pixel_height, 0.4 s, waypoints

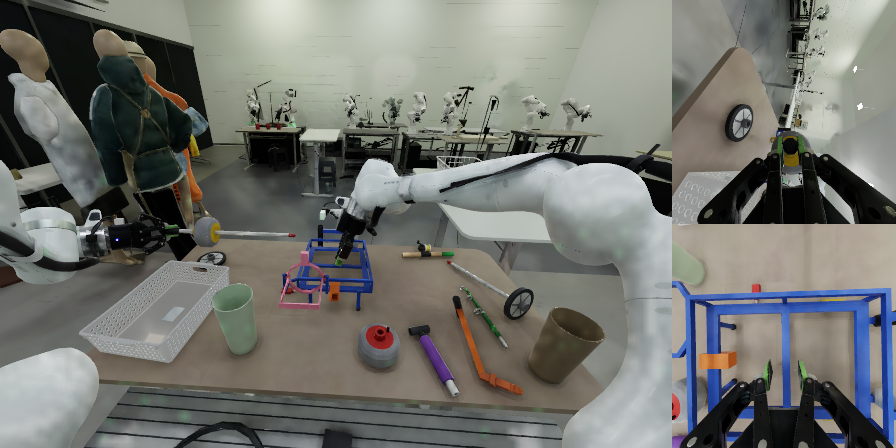R 17 496 677, -35 93 -14, 3 16 99, 42. L -538 420 724, 73 21 65, 2 -96 29, 23. Camera 571, 1 47 88, 100 -1 0

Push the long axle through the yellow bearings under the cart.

R336266049501500500500 L174231151500500500477
